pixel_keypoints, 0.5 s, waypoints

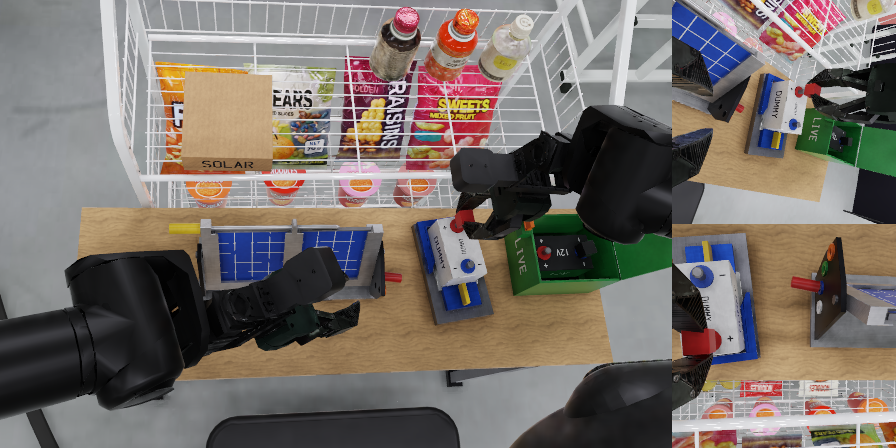R 203 -9 924, -34 32 88, -7 -95 31, 21. L 16 92 799, 58 -4 81, 41 88 -25, 32. Camera 854, 14 -32 -94

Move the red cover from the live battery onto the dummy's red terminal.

R676452504630506506628480502 L455623499520630499503574500
